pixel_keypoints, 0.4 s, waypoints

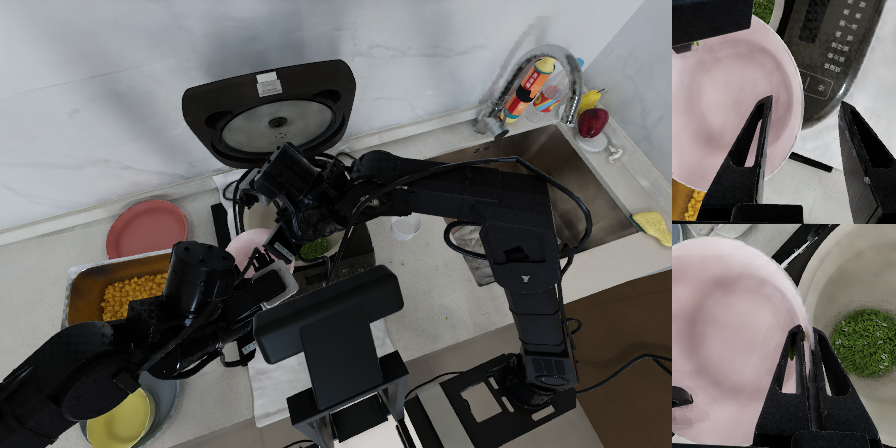R -101 19 530, -57 22 79, 44 -73 52, 4. L -99 109 477, 36 -6 93, 54 83 -15, 38. Camera 759, 1 -40 -92

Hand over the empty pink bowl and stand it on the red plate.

R476491499438522502444509497 L388641536443610535437594523
